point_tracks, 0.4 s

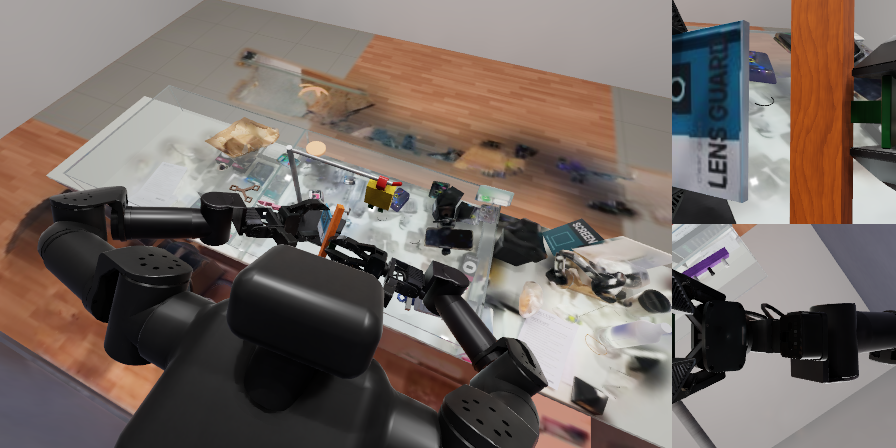R -14 61 806, -90 -41 11, 32 -83 -46, 30. L -36 -11 920, 80 -3 61, -32 83 46, 93. Camera 894, 0 -51 -86
0: (369.8, 263.1, 0.793)
1: (328.6, 252.0, 0.818)
2: (334.0, 238.1, 0.795)
10: (292.3, 221.6, 0.847)
11: (319.8, 234.7, 0.946)
12: (330.4, 205.8, 0.894)

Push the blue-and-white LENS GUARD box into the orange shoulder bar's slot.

0: (369.9, 263.8, 0.793)
1: (330.4, 248.6, 0.812)
2: (332.6, 243.0, 0.803)
10: (292.9, 225.9, 0.834)
11: (322.8, 234.3, 0.923)
12: (329.7, 215.6, 0.890)
